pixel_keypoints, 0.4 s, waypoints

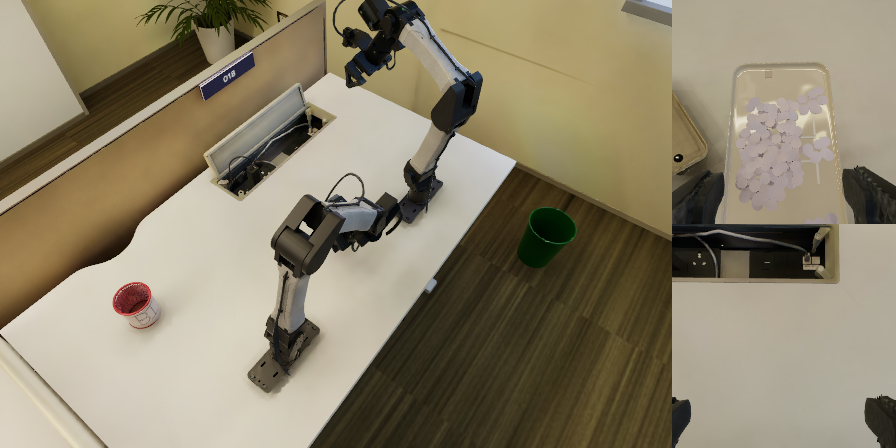R 66 -420 1277, -39 29 87, 61 -63 48, 81. L -6 19 1255, -50 2 87, 73 -54 43, 54. Camera 1095, 0 -59 -81

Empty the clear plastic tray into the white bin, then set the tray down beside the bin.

R543239500 L503503475481498467469518469
